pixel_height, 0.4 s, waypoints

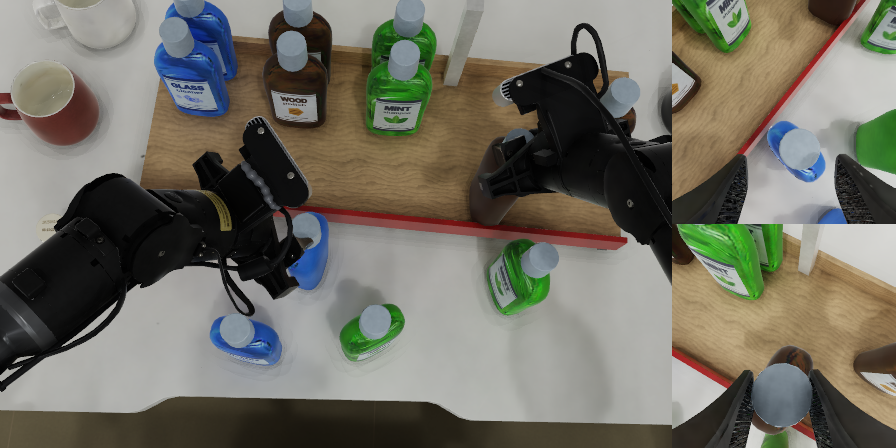R 183 655 268, -23 85 47, 91 2 40, 31. L -50 657 192, 42 86 28, 53 1 -85, 53. Camera 864, 0 96 28, 100 0 0

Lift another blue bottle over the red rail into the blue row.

R521131223506558500485 L276225203501552493506
